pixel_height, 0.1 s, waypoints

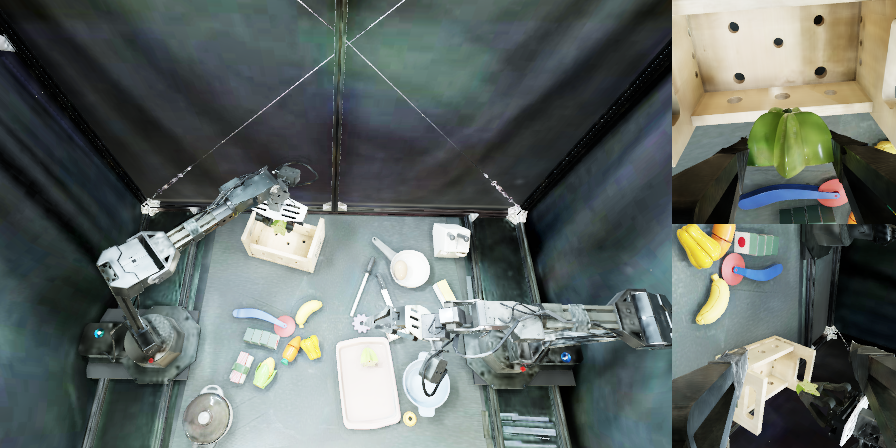R 103 834 171, -81 59 1, -59 -81 1, 58. L -133 953 458, 2 100 2, 95 -1 -30, 41. Camera 1130, 2 90 44, 100 -2 0

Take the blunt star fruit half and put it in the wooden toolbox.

R377325296501500500501 L280228170499500501484
